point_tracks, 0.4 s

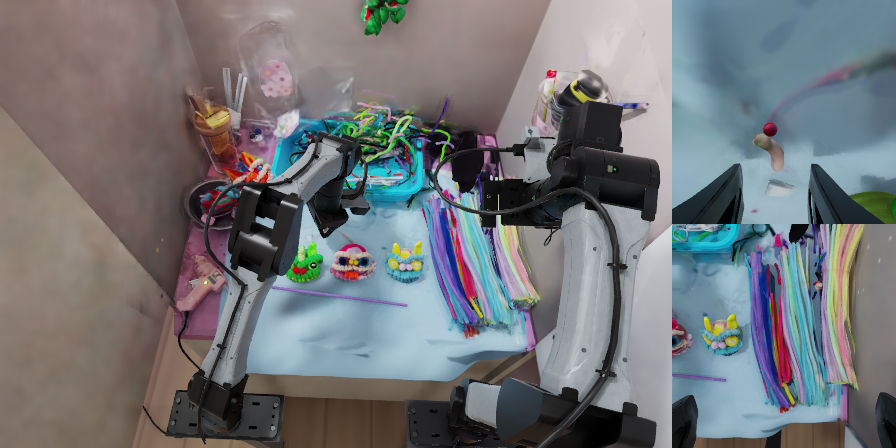R 284 -22 658, 1 8 100, 100 3 -2, 97. L -31 7 984, -13 60 79, 38 77 -52, 37. Camera 860, -1 -54 -84
0: (553.3, 199.5, 0.538)
1: (477.8, 209.3, 0.659)
2: (552.0, 211.3, 0.657)
10: (328.7, 193.9, 0.889)
11: (327.3, 236.4, 0.969)
12: (318.5, 217.9, 0.998)

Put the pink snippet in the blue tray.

0: (553.1, 199.5, 0.538)
1: (477.3, 209.4, 0.659)
2: (552.2, 211.4, 0.657)
10: (329.4, 196.3, 0.900)
11: (328.3, 237.3, 0.982)
12: (319.6, 219.2, 1.010)
